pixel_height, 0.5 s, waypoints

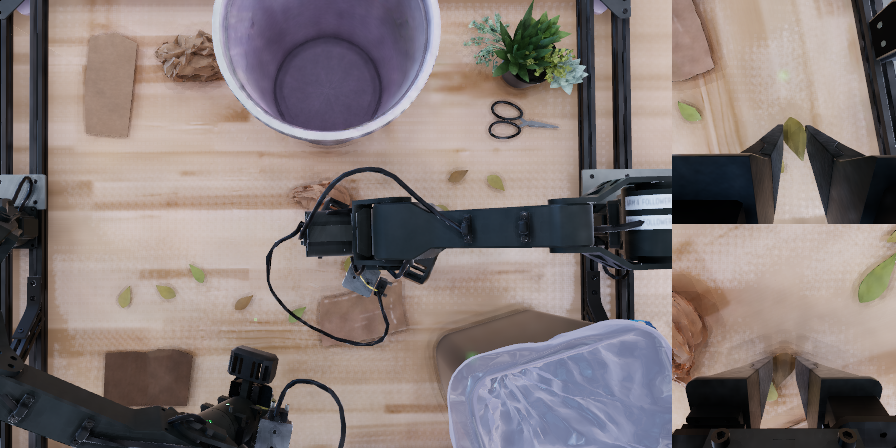R 60 844 -19, -6 99 -13, 91 0 -41, 19. L -97 787 -247, 31 95 -6, -19 0 -98, 16. Camera 856, 1 100 2, 100 -1 0

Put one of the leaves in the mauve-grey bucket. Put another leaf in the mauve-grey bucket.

R372246075500500499481 L264403069500500500484
